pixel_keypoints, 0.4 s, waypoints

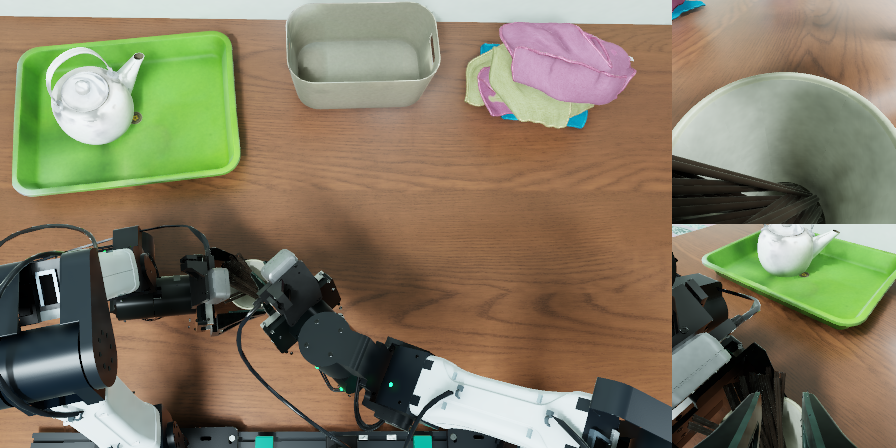R -94 67 749, -66 -55 51, 73 -63 25, 17. L -121 97 849, 96 -5 29, 14 94 -32, 66. Camera 904, 3 -33 -94

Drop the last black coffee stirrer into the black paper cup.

R547699491469636498490602500 L336607500422637501417558499
